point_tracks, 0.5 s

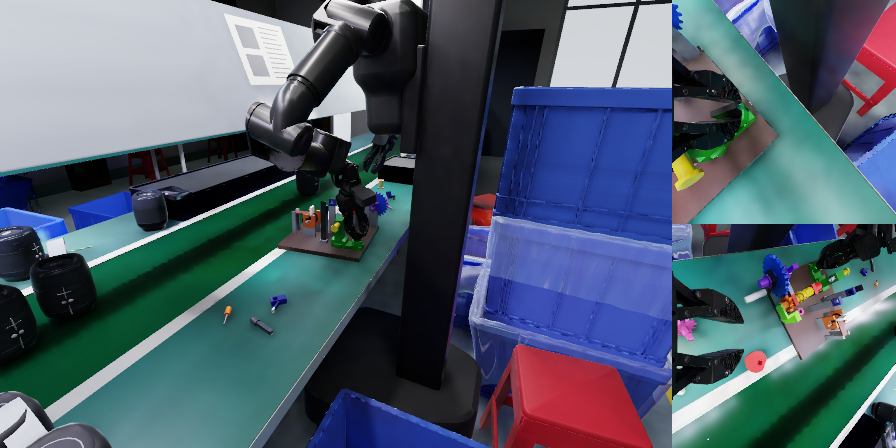R 144 -229 1448, -44 90 -3, -64 -29 71, 36. L 74 33 1129, 20 83 52, -88 39 -29, 22. Camera 533, 0 -92 -38
0: (382.3, 144.8, 1.452)
1: (374.7, 171.2, 1.428)
2: (365.3, 168.9, 1.468)
10: (352.1, 202.7, 1.067)
11: (352.9, 236.7, 1.123)
12: (363.8, 231.6, 1.135)

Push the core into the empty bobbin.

0: (382.3, 144.9, 1.452)
1: (374.8, 171.3, 1.428)
2: (365.3, 168.9, 1.469)
10: (351.3, 202.0, 1.070)
11: (349.8, 237.9, 1.119)
12: (364.8, 228.6, 1.148)
